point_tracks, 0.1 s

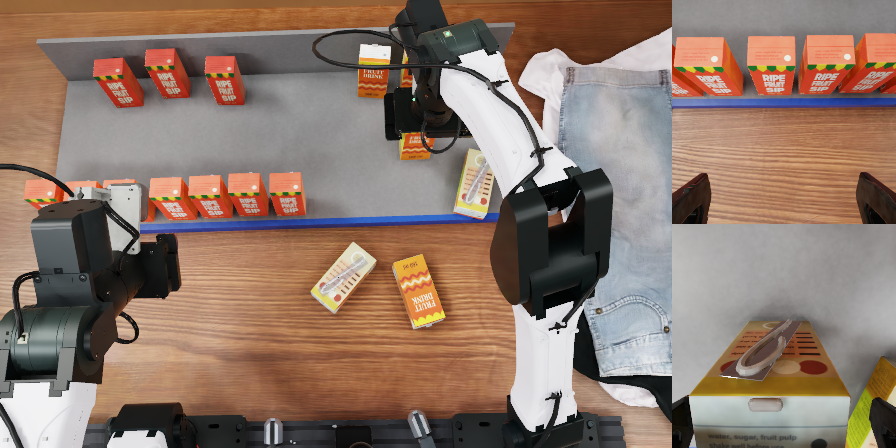R 134 -141 878, 2 20 98, 100 -3 -1, 75. L -239 27 721, 1 -30 95, 100 -3 -2, 69. Camera 901, -2 -31 -95
0: (435.6, 98.7, 0.761)
1: (392.5, 132.5, 0.879)
2: (454.9, 130.4, 0.878)
10: (108.6, 284.0, 0.606)
11: (180.8, 244.7, 0.720)
12: (110.5, 246.6, 0.722)

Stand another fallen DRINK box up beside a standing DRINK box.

0: (443.3, 87.8, 0.715)
1: (396.9, 120.5, 0.834)
2: (463.2, 118.8, 0.832)
10: (108.6, 284.1, 0.606)
11: (180.7, 244.6, 0.720)
12: (110.6, 246.5, 0.722)
